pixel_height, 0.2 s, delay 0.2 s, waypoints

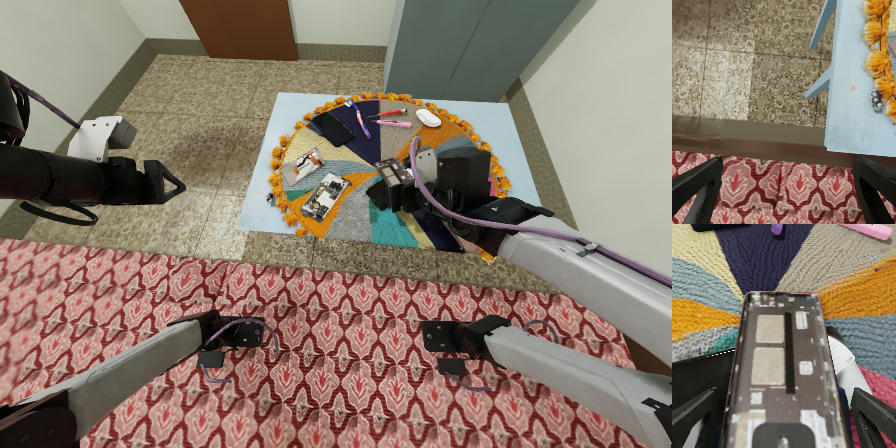R 172 429 277, -25 66 71, 94 -2 35, 88. L -345 296 191, 2 90 44, 100 -2 1, 86. Camera 459, -2 93 36, 100 2 0

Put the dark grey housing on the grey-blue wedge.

R404186029499500500495 L155188163500501499501
